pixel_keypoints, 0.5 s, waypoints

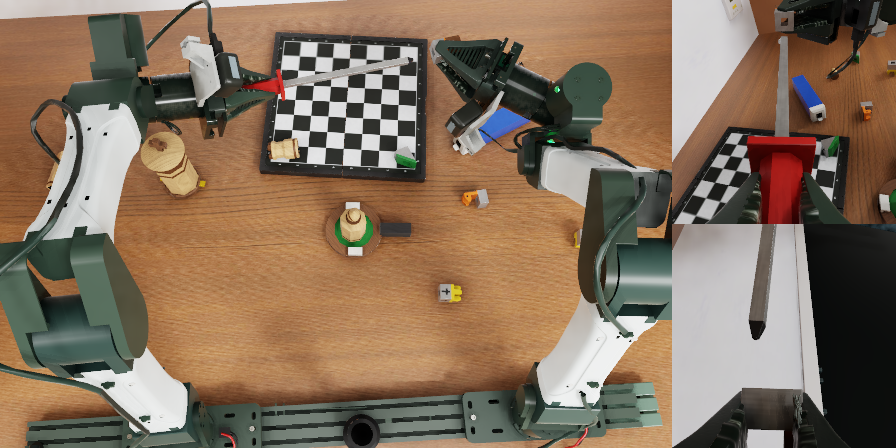R 144 -230 757, -89 -45 5, 3 -16 -99, 24. L -95 -180 744, 93 -18 32, 22 97 -11, 20. Camera 895, -1 -33 -94

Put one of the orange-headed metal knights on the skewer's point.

R687303496605250480609239511 L344297499438297494435276492
